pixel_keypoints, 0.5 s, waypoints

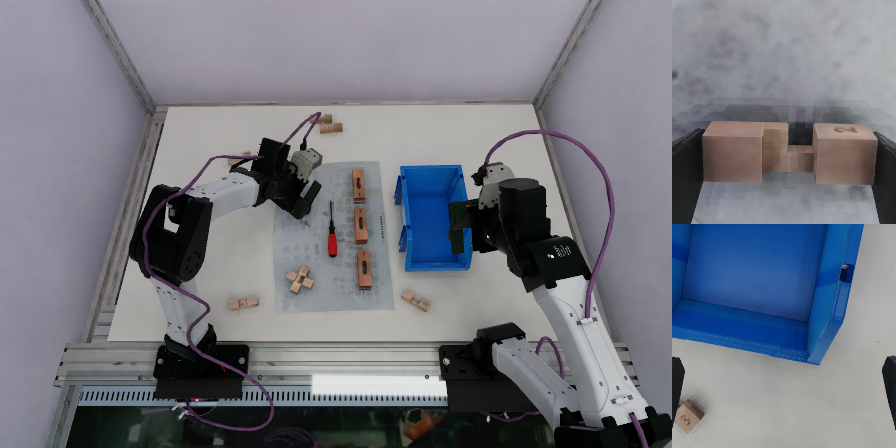R 273 10 842, -14 -31 94, 98 -19 9, 86. L -94 -56 1081, 43 -2 90, 73 59 -33, 64. Camera 948, -2 -48 -88

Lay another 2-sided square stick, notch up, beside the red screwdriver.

R666540500609516500661500500 L437467505469478512457463499
